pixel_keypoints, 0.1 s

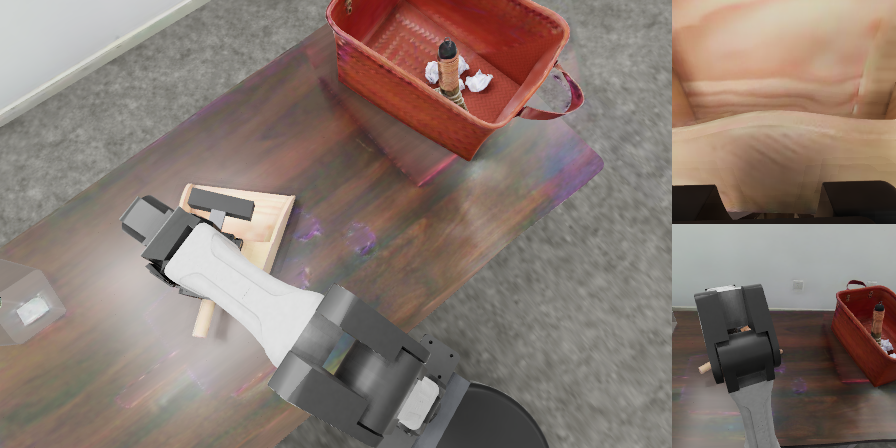R -205 119 701, -11 24 97, 97 22 6, 20. Camera 757, 0 -25 -97

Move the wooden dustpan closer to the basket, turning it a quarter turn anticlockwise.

R380606461380611465392613467
